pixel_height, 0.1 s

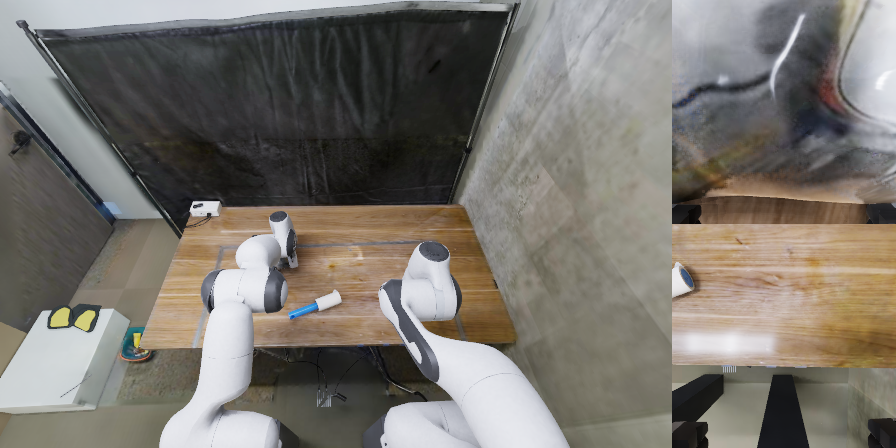R 240 847 387, 0 100 0, 100 0 6, 78. L -185 1141 757, 10 99 4, -27 -1 96, 78. Camera 1165, 1 77 64, 100 -2 0

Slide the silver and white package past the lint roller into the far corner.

R406302312500493500500 L281257023497499506500
